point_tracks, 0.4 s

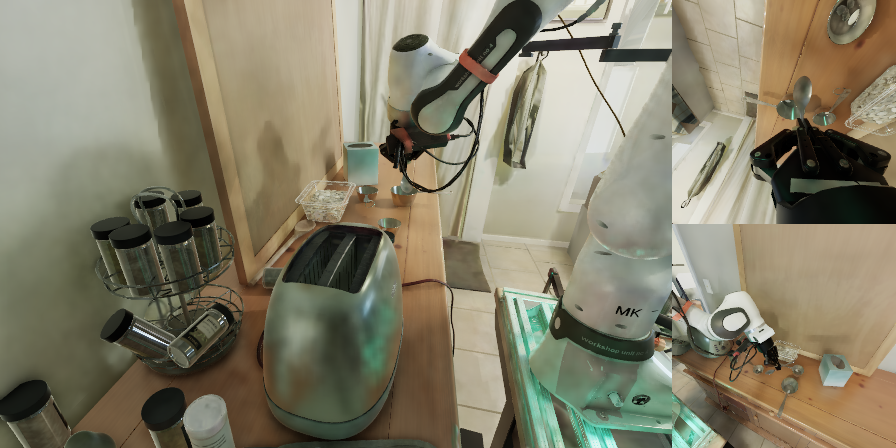R 186 -159 939, 12 58 80, -99 13 5, 6. Camera 419, -2 -90 -44
0: (404.9, 132.2, 0.842)
1: (407.6, 166.1, 0.938)
2: (398.3, 167.4, 0.940)

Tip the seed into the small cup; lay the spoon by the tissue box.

0: (404.4, 129.0, 0.941)
1: (405.9, 165.7, 1.020)
2: (399.9, 167.3, 1.016)
